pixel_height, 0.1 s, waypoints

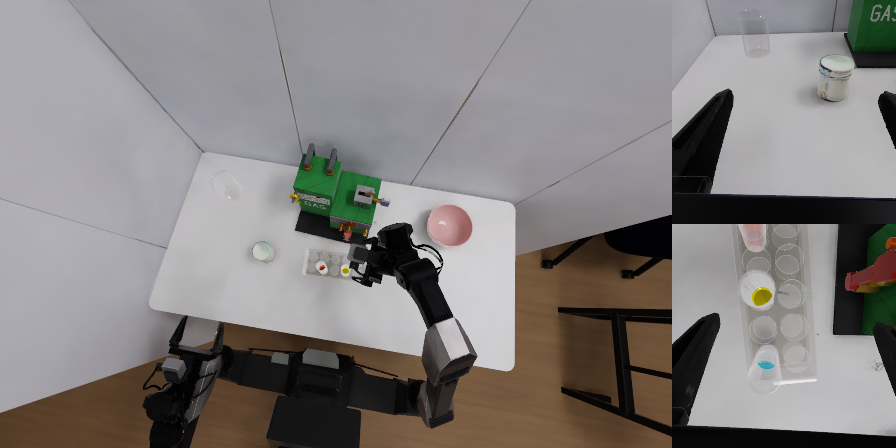R 69 780 117, -53 82 20, 27 -6 96, 98. L -359 787 -55, 18 2 98, 98 2 -18, 98. Camera 952, 0 96 27, 100 0 0

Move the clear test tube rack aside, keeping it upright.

R351262148494488500500
